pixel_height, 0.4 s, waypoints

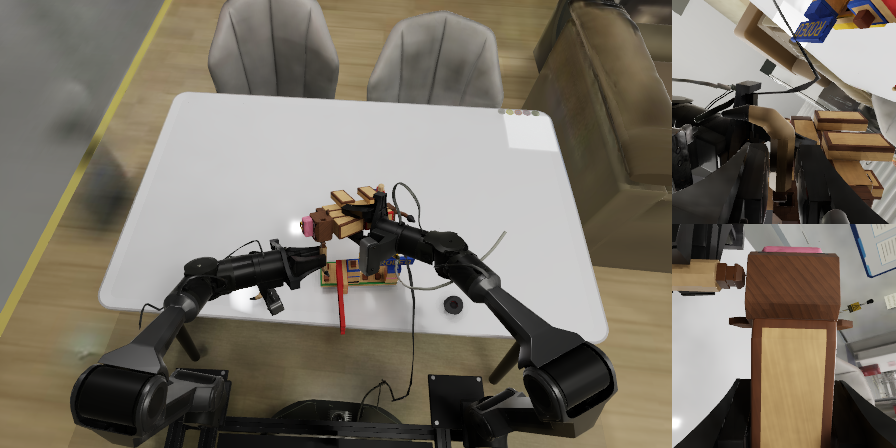R 27 704 421, -79 32 52, 1 -84 54, 31. L -34 726 352, 93 20 30, -37 49 79, 13. Camera 960, 0 86 51, 100 0 0

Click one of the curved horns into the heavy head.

R349221256500500500469 L319254233499500501487
